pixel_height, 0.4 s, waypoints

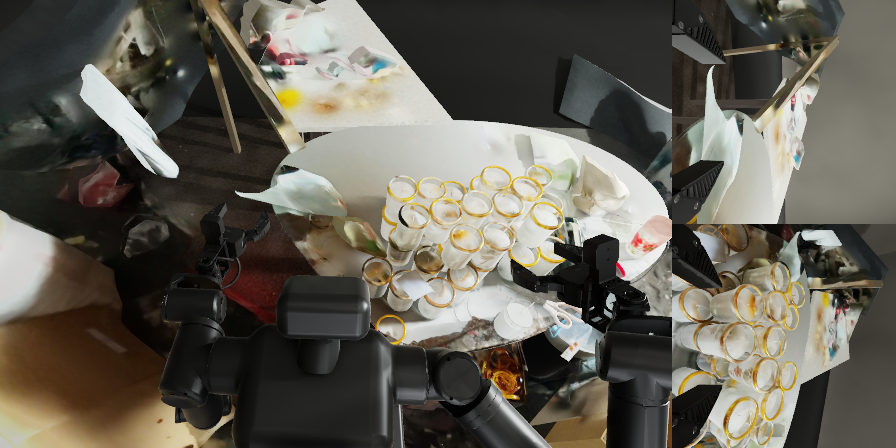R 439 794 429, -27 58 77, 94 -3 35, 108. L -240 943 656, 17 26 95, 98 -1 -17, 108. Camera 1103, 1 85 53, 100 -1 0

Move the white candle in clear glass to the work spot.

R531251302497498492500
